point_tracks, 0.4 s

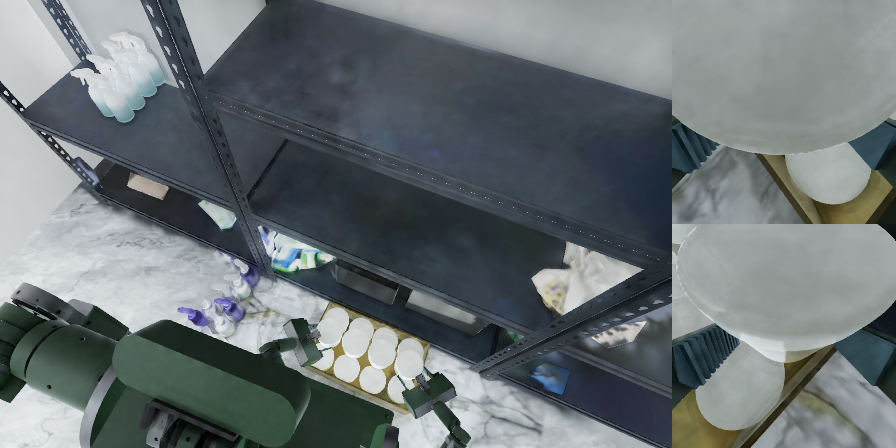R 262 522 1357, -33 -25 91, 90 -39 21, 86. L -49 414 1419, 57 12 81, 45 78 -43, 86. Camera 1578, 0 -49 -87
0: (430.2, 396.5, 1.248)
1: (398.2, 381.0, 1.346)
2: (424.3, 366.7, 1.368)
10: (301.4, 341.8, 1.321)
11: (329.0, 351.2, 1.396)
12: (316.3, 324.7, 1.442)

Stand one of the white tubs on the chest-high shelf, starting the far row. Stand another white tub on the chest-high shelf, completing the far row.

0: (429.7, 396.0, 1.250)
1: (403.5, 377.3, 1.353)
2: (418.6, 369.2, 1.366)
10: (302.0, 341.5, 1.324)
11: (326.8, 345.0, 1.408)
12: (319.5, 330.0, 1.434)
